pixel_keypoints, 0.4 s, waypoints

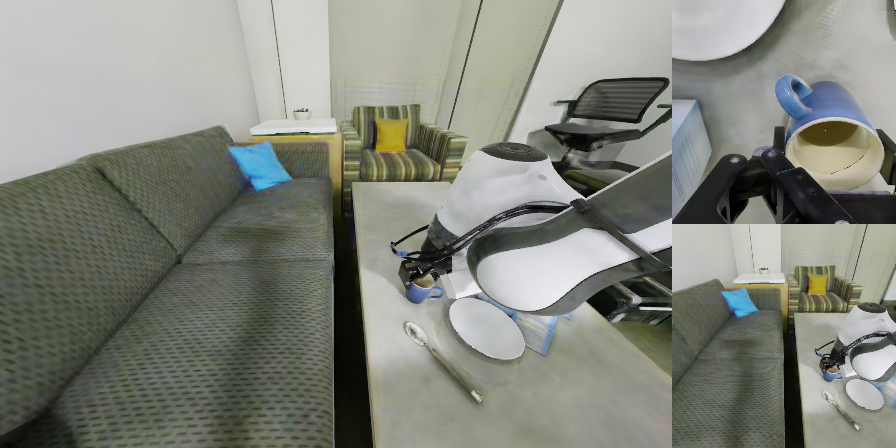R 204 143 517, -6 68 73, -97 13 -20, 64. Camera 457, -2 -84 -54

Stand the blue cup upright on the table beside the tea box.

R602544501600580504563592501
